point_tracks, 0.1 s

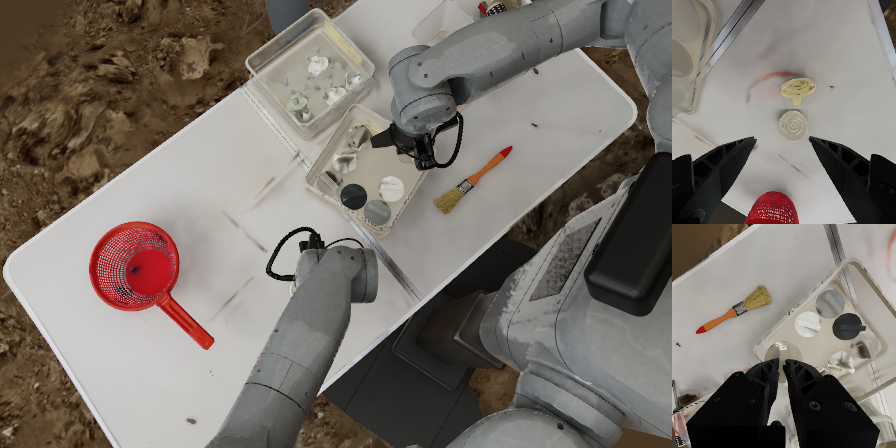R 139 -145 1007, 8 20 98, -97 24 3, 9. L -57 102 988, -23 13 97, 2 99 -13, 68. Camera 1060, 0 -23 -97
0: (414.8, 121.1, 0.889)
1: (418.7, 144.2, 1.006)
2: (403.5, 148.1, 1.007)
10: (317.9, 277.9, 0.873)
11: (305.2, 304.4, 0.983)
12: (304.8, 255.7, 0.994)

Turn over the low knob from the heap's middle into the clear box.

0: (414.8, 121.2, 0.889)
1: (416.3, 144.9, 1.006)
2: (405.8, 147.5, 1.007)
10: (319.1, 282.7, 0.871)
11: (306.3, 308.9, 0.981)
12: (305.6, 259.8, 0.992)
